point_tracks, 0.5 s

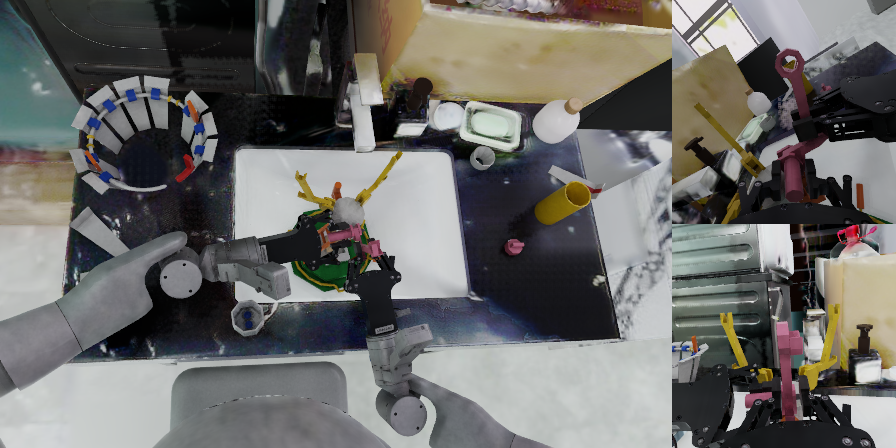R 46 39 799, -21 -98 3, 95 -20 22, 16. L 8 19 828, 95 -21 24, 14 95 26, 23. Camera 881, 15 -30 -94
0: (381.5, 323.2, 0.795)
1: (354.5, 251.0, 0.795)
2: (376.2, 246.1, 0.803)
10: (268.8, 251.7, 0.799)
11: (342.5, 247.9, 0.833)
12: (338.8, 223.0, 0.822)

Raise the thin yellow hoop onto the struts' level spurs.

0: (383.7, 333.3, 0.795)
1: (356.9, 260.9, 0.795)
2: (378.3, 256.1, 0.803)
10: (260.5, 253.4, 0.796)
11: (334.8, 249.7, 0.830)
12: (330.9, 224.2, 0.819)
